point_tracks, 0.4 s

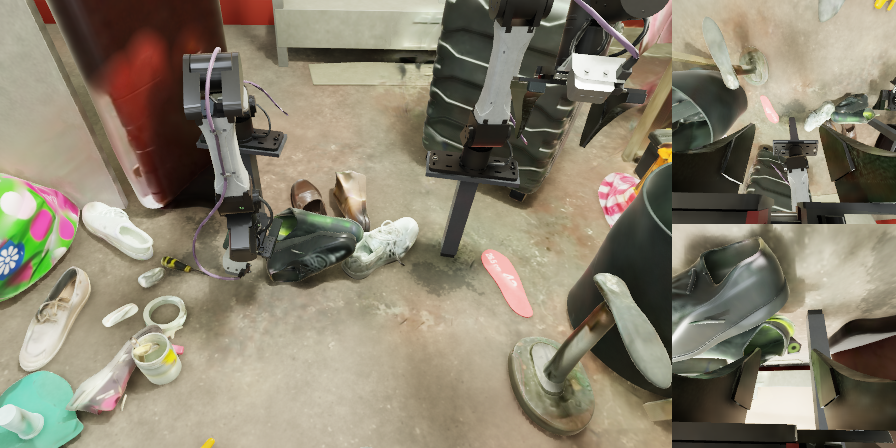R -186 17 1161, 5 40 91, -97 -20 14, 67. L 312 -129 660, -10 94 33, -98 -15 12, 87. Camera 1019, 0 -67 -74
0: (252.1, 210.4, 1.051)
1: (278.8, 234.3, 1.155)
2: (246.4, 227.4, 1.167)
10: (575.8, 45.2, 0.620)
11: (514.9, 129.9, 0.666)
12: (592.5, 139.0, 0.653)

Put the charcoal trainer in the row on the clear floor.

0: (252.4, 207.3, 1.054)
1: (279.3, 228.7, 1.161)
2: (247.3, 221.6, 1.172)
